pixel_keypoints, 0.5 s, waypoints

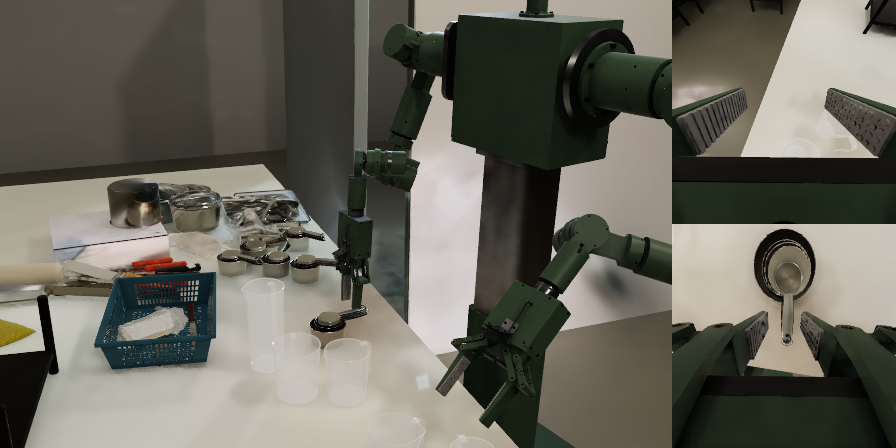R 37 182 1720, -4 95 32, -48 -30 82, 41. L 186 277 1059, -62 77 -14, -53 -28 80, 85. Base. Camera 862, 0 -94 -34

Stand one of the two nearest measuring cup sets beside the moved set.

R497501589498573580496560586 L670680500601751500648802500 B500500501
